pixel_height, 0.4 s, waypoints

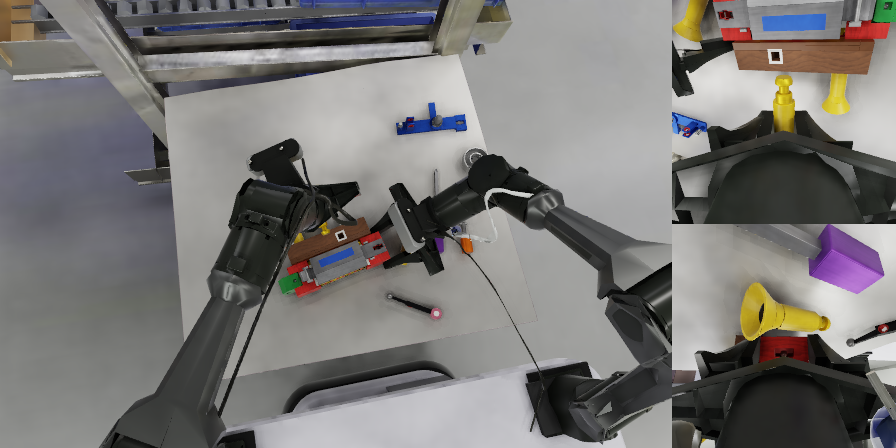R 89 728 166, -66 70 -28, 38 -1 -93, 50. L -25 641 206, 18 93 31, -91 28 -30, 17. Camera 750, 1 96 27, 100 -1 0

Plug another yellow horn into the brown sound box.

R384246022500500500458 L314200080493495495483
